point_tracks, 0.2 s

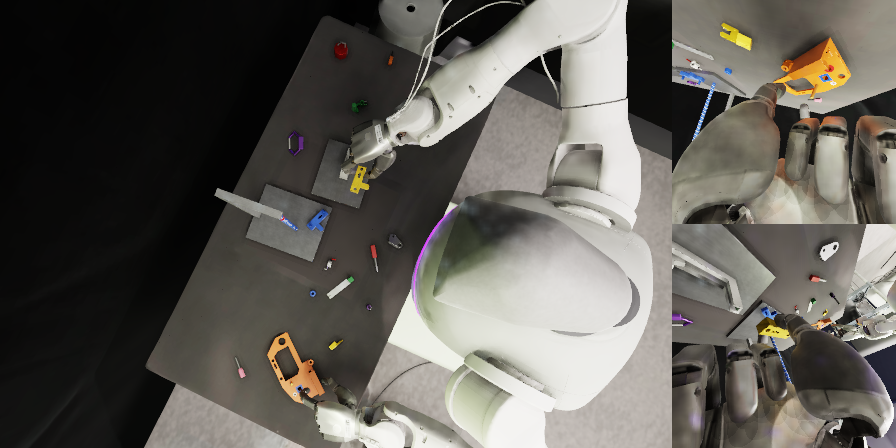R 63 -131 944, -12 41 90, 94 33 -3, 20, tips -50 -73 198, -48 -99 197, -29 -70 100, -9 -76 95, 8 -85 85. L -51 430 969, -40 -22 89, -86 41 -29, 35, tips -48 75 195, -46 119 195, -23 78 97, -4 79 90, 17 85 83. Camera 1089, 0 -9 -100
0: (369.8, 145.1, 0.836)
1: (352.9, 170.7, 0.945)
2: (367.7, 175.8, 0.944)
3: (-0.050, -0.073, 0.198)
4: (-0.048, -0.099, 0.197)
5: (-0.029, -0.070, 0.100)
6: (-0.009, -0.076, 0.095)
7: (0.008, -0.085, 0.085)
10: (335.0, 417.9, 0.862)
11: (307.6, 392.4, 0.961)
12: (326.0, 381.1, 0.977)
13: (-0.048, 0.075, 0.195)
14: (-0.046, 0.119, 0.195)
15: (-0.023, 0.078, 0.097)
16: (-0.004, 0.079, 0.090)
17: (0.017, 0.085, 0.083)

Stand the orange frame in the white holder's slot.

0: (369.7, 145.1, 0.836)
1: (356.5, 172.0, 0.945)
2: (363.9, 174.6, 0.944)
4: (-0.048, -0.100, 0.197)
10: (334.1, 415.3, 0.872)
11: (308.9, 389.3, 0.973)
12: (324.2, 380.0, 0.986)
13: (-0.045, 0.080, 0.193)
14: (-0.044, 0.113, 0.193)
